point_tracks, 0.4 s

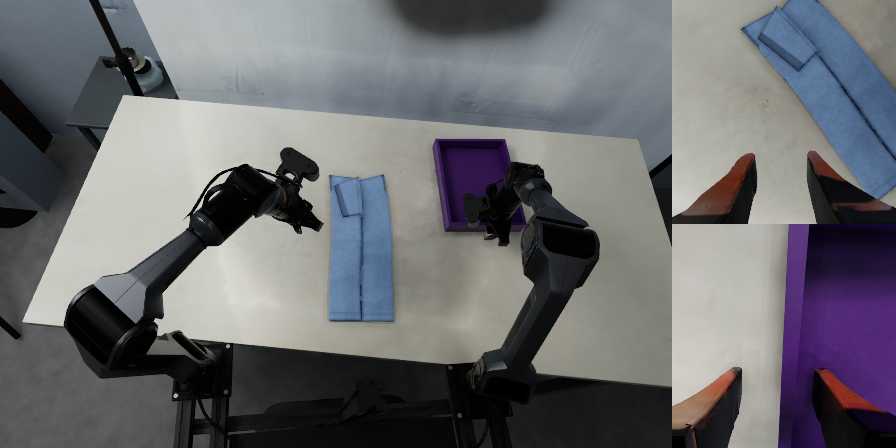R 389 10 1045, -1 48 87, 0 -87 48, 50. L -81 -30 839, 21 11 97, 82 53 -24, 35. Camera 952, 2 -46 -89
0: (504.5, 203.3, 0.940)
1: (489.4, 240.1, 1.028)
2: (484.5, 216.1, 1.062)
10: (276.3, 199.8, 0.723)
11: (307.6, 216.4, 0.833)
12: (286.5, 202.6, 0.846)

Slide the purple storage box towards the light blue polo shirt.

0: (503.4, 203.4, 0.946)
1: (487.8, 239.6, 1.035)
2: (483.0, 215.5, 1.068)
10: (276.3, 199.8, 0.723)
11: (307.7, 216.5, 0.833)
12: (286.3, 202.5, 0.846)
